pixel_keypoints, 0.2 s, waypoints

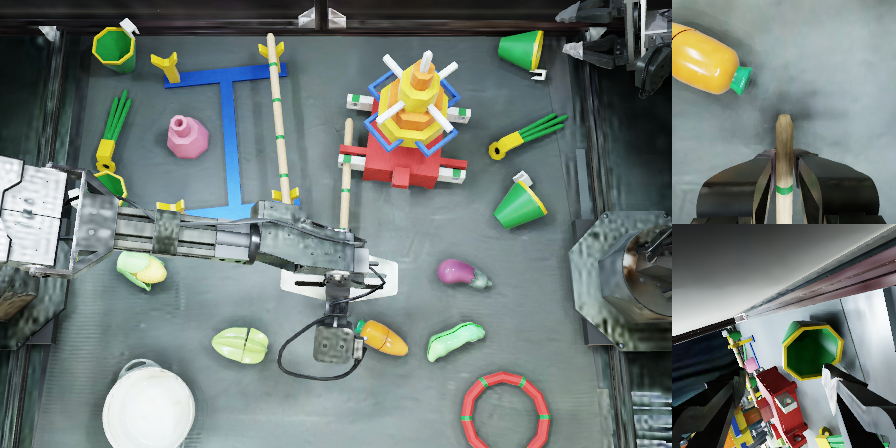R 355 -294 938, -89 -1 47, 39 52 76, 58. L 7 88 888, 0 27 96, -100 -5 2, 9. Camera 908, 0 -26 -97

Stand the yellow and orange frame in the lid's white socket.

R817198499727188501732241498 L500558496493586496508588496
